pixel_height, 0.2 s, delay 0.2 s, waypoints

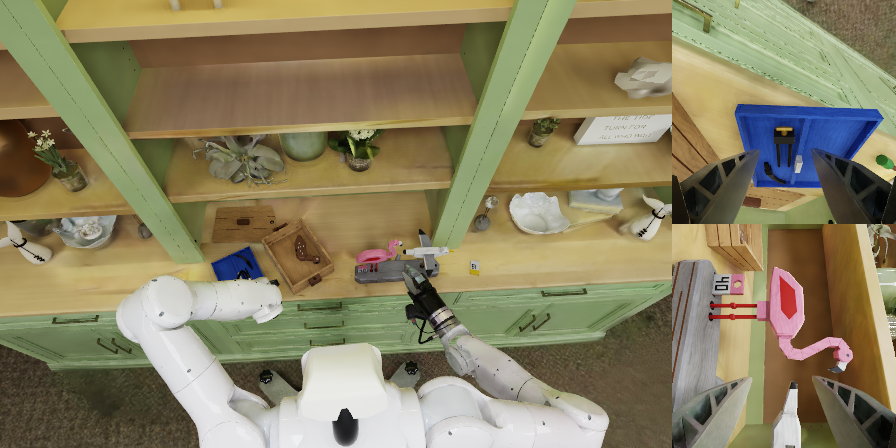R 199 1135 552, -49 0 87, 1 -100 1, 55. L -295 1205 521, -27 85 45, -86 -1 -51, 44. Camera 1265, -2 84 54, 100 2 0

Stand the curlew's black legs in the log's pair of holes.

R393272133501505501501 L254291060500500500500
